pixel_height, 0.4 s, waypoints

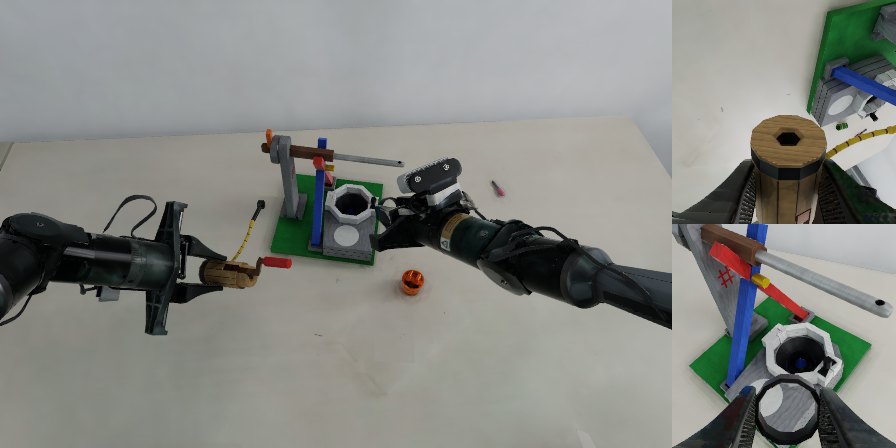R 86 542 398, -50 53 69, 85 13 51, 35. L -169 543 291, 62 73 29, 11 -44 89, 35. Camera 714, 0 83 56, 100 0 0

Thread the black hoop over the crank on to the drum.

R369218207515480517489 L211270176502502499488
